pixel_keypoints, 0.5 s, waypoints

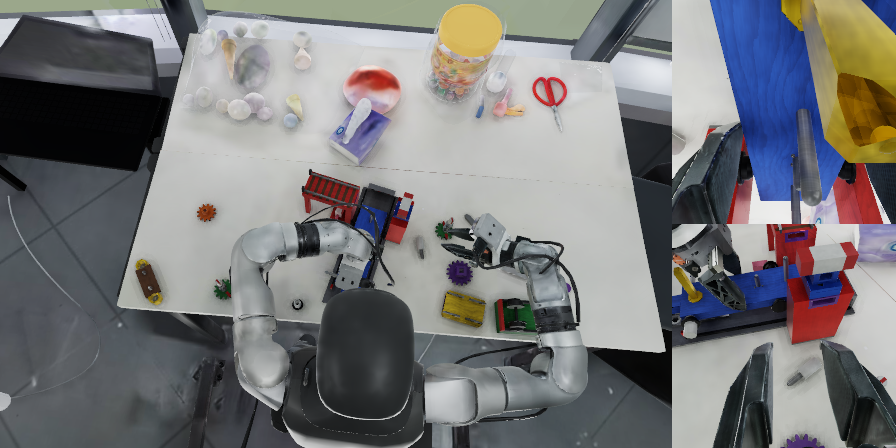R 225 30 896, -77 -20 61, 49 -80 35, 26. L 55 55 995, 9 9 99, -94 -32 11, 61. Camera 993, 2 -39 -92

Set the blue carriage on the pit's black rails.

R673545500607539499619507501 L523533516509531513538546514
